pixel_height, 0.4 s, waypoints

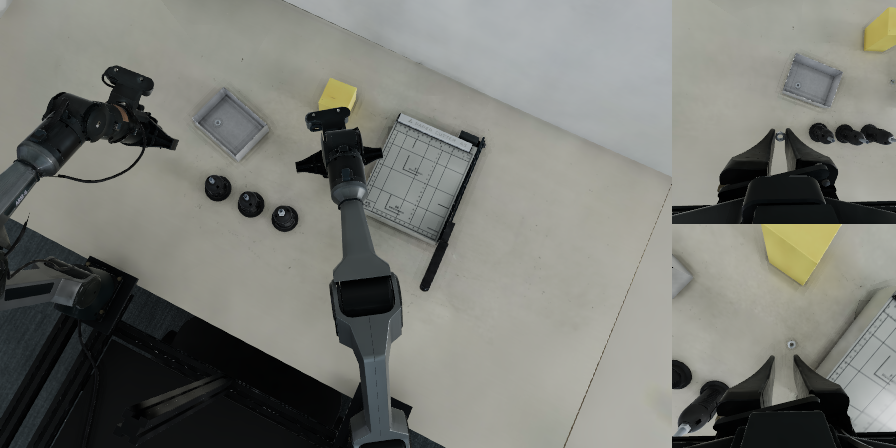R 5 1048 326, -1 99 16, 99 -1 16, 21. L -340 951 363, 14 95 27, 91 -2 -41, 12. Camera 1101, 0 98 19, 100 0 0

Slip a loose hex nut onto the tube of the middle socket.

R345160053503502501499 L152130151500500500488
